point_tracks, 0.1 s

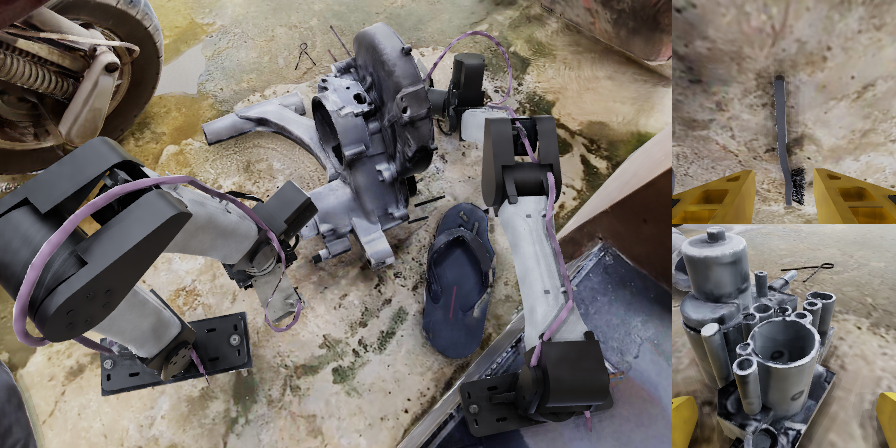R 105 -272 1035, -88 -25 40, 39 -87 30, 94. L -122 67 817, -6 21 98, -86 49 -16, 30. Camera 899, -1 -34 -94
0: (440.9, 104.0, 0.987)
1: (376.1, 116.8, 1.018)
2: (395.4, 74.0, 1.052)
10: (255.8, 253.7, 0.700)
11: (249.6, 272.0, 0.813)
12: (275.9, 256.9, 0.821)

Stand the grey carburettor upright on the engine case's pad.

0: (435.5, 103.6, 0.978)
1: (370.3, 114.8, 1.012)
2: (392.1, 72.9, 1.047)
10: (255.7, 253.9, 0.700)
11: (249.2, 272.3, 0.813)
12: (276.0, 256.9, 0.822)
